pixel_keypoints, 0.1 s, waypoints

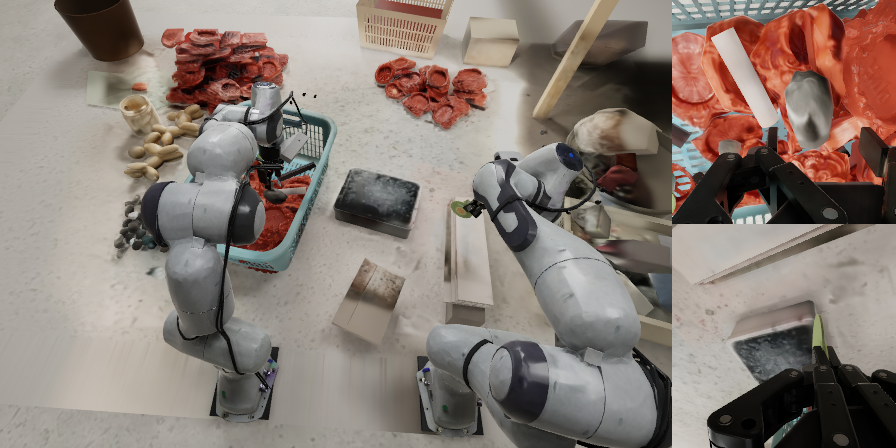R 385 -48 1028, -23 25 94, -65 68 -34, 3. L -215 -147 1218, -6 67 74, -35 68 -65, 67. Camera 1167, -1 -53 -85

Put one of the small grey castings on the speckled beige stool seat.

R684463491665481493662485498 L435393495431448493445422498
